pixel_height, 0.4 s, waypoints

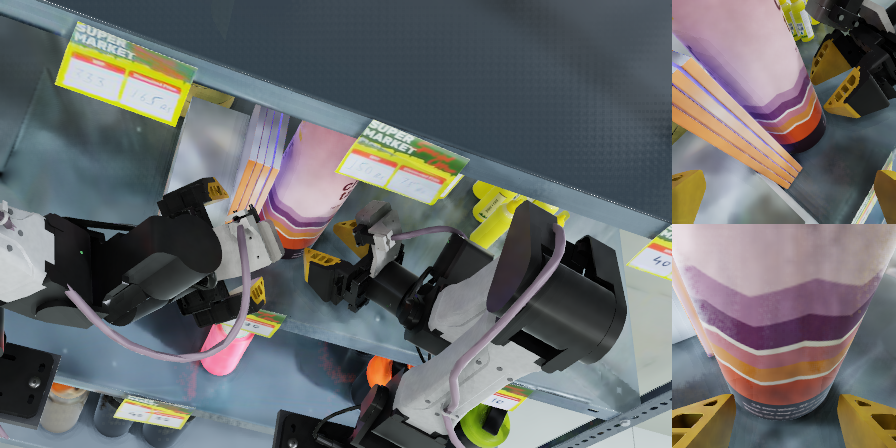R 307 812 528, -70 34 63, 66 -2 75, 55. L 169 731 455, 66 36 66, 55 38 -75, 94. Camera 857, 31 78 54, 93 -37 0

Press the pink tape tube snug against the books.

R320239037494503501501 L236241126500500500501
